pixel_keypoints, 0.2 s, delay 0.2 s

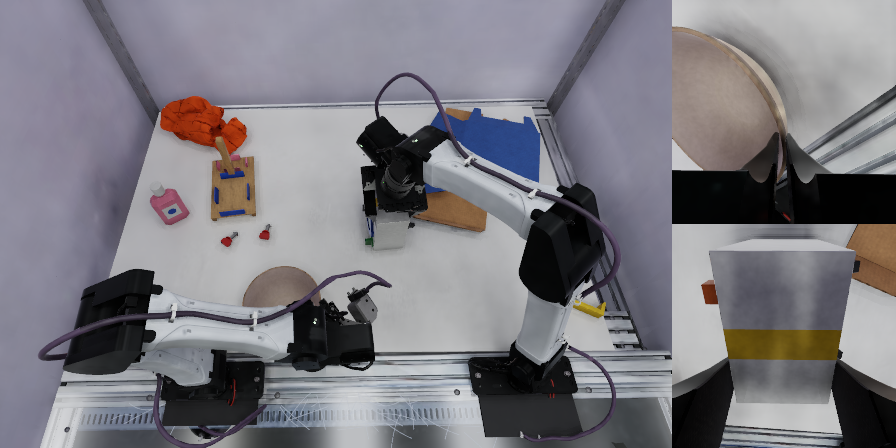R 117 -24 858, -1 19 98, 99 -10 3, 70. L -61 211 799, 3 -2 100, 56 83 0, 5. Camera 855, -2 -50 -86

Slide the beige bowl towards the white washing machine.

R563463504543485504565482502 L475701475485670479480657478
